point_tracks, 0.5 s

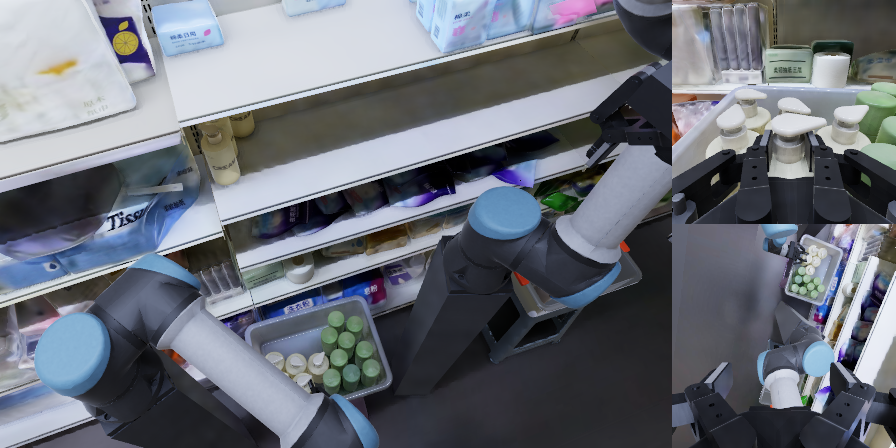R 270 -27 410, -1 43 90, -58 -74 34, 85. L -97 488 1377, -38 -63 68, 92 -34 20, 28. Camera 939, 0 -52 -85
0: (747.9, 105.3, 0.302)
1: (686.5, 238.2, 0.392)
2: (592.3, 153.6, 0.428)
10: (317.8, 423.2, 1.295)
11: (311.3, 383.1, 1.382)
12: (296.3, 389.6, 1.372)

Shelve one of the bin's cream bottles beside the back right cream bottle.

0: (748.0, 105.0, 0.302)
1: (686.6, 238.2, 0.392)
2: (592.3, 153.6, 0.428)
10: (318.5, 421.8, 1.265)
11: (307.0, 382.9, 1.349)
12: (300.7, 385.7, 1.344)
